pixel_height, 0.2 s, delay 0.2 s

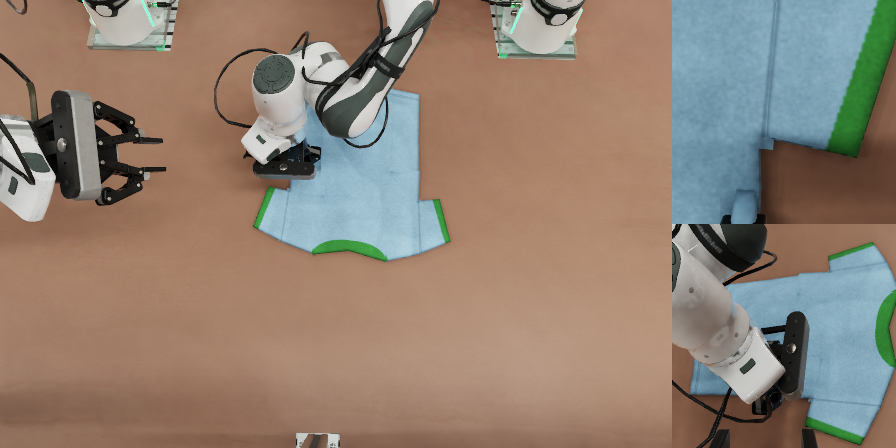R -266 650 324, 59 73 34, 9 37 -93, 39. L -96 1019 476, 1 100 -2, -100 1 5, 12. Camera 1040, 0 95 32, 100 0 0

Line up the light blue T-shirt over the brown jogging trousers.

R154155390500500500499 L295166035500501503488
